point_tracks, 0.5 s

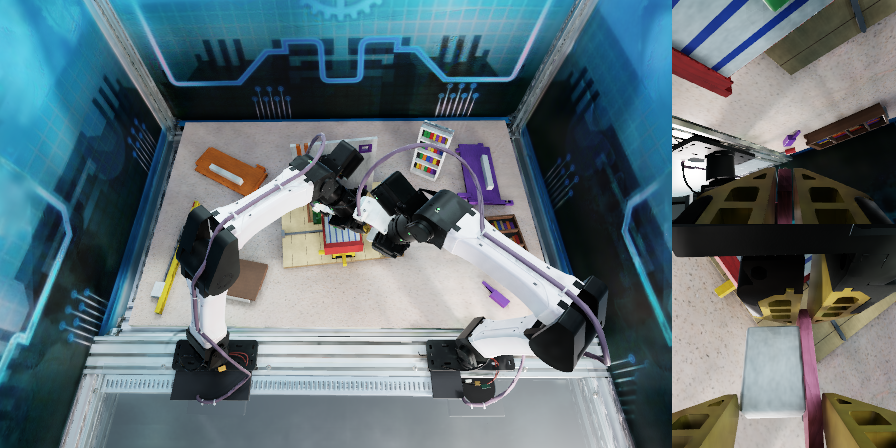R 112 25 827, -20 14 97, 46 -86 23, 39. L 79 3 888, 60 49 63, 46 -86 23, 6. Camera 942, -2 -48 -88
0: (407.0, 227.8, 0.711)
1: (380.4, 246.4, 0.821)
2: (391.8, 223.7, 0.834)
10: (338.8, 198.9, 0.812)
11: (371.0, 220.7, 0.891)
12: (366.2, 230.2, 0.885)

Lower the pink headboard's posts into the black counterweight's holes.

0: (407.1, 227.6, 0.710)
1: (384.2, 238.6, 0.824)
2: (388.1, 230.9, 0.829)
10: (337.0, 197.9, 0.807)
11: (370.8, 217.3, 0.888)
12: (363.3, 232.1, 0.878)
